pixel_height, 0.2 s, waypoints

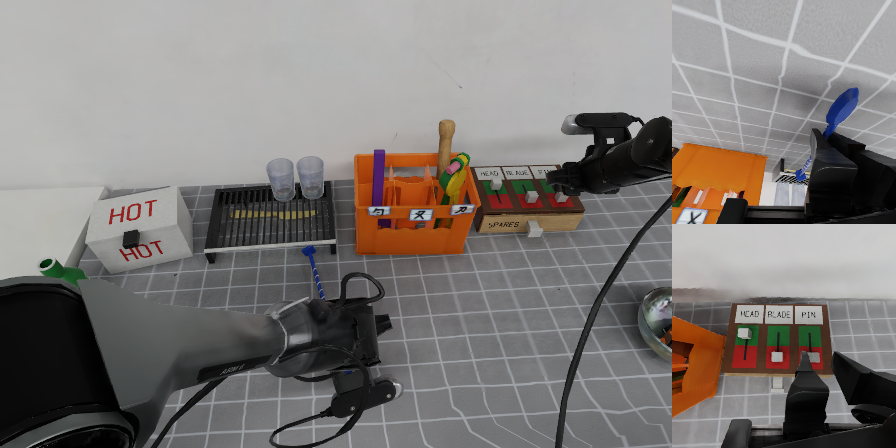R 390 489 513, -1 82 57, 100 1 0, 34. L -21 557 268, -10 90 43, -96 2 -27, 6. Camera 589, -3 75 66, 100 3 0

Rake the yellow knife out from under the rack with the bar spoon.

R571185100 L332344019499500502494
